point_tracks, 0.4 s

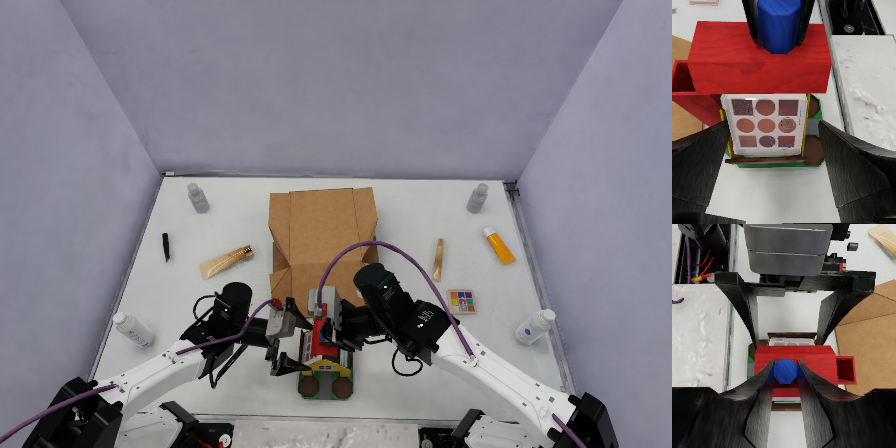R -26 225 785, -85 28 46, 4 -82 56, 20. L -59 267 856, 97 21 16, -7 80 -60, 85. Camera 980, -1 -56 -83
0: (376.9, 327.3, 0.731)
1: (322.7, 346.6, 0.774)
2: (323.8, 327.0, 0.797)
10: (254.1, 337.6, 0.837)
11: (306.3, 371.0, 0.825)
12: (311.7, 323.5, 0.888)

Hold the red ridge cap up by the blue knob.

0: (375.6, 328.3, 0.730)
1: (321.5, 342.6, 0.778)
2: (322.1, 332.7, 0.790)
10: (244.1, 336.1, 0.837)
11: (297.0, 368.3, 0.828)
12: (301.8, 320.2, 0.890)
